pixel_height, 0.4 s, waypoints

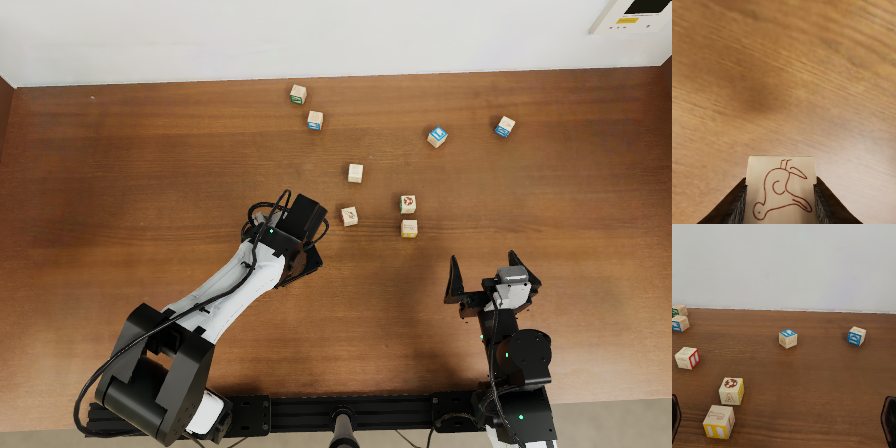R 249 747 194, -8 11 99, 100 0 8, 100. L -82 871 217, 3 99 15, 90 -10 43, 30. Camera 929, 0 94 33, 100 0 0

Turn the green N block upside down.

L300267047461483479470
